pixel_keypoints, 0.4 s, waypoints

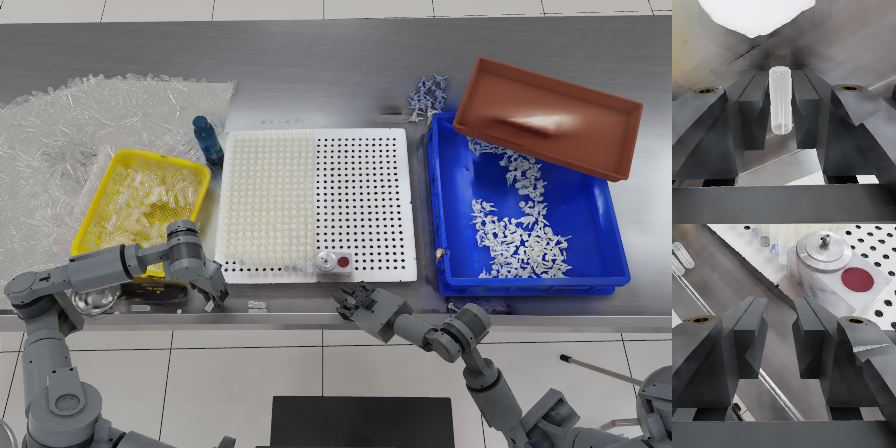R 13 164 1214, -53 -17 83, 67 -68 29, 17. L -307 187 1298, -3 50 87, 88 43 -22, 13. Camera 1271, -2 -42 -91

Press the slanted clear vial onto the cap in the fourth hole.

R536627500499614499512593501 L361561419381587432374581430
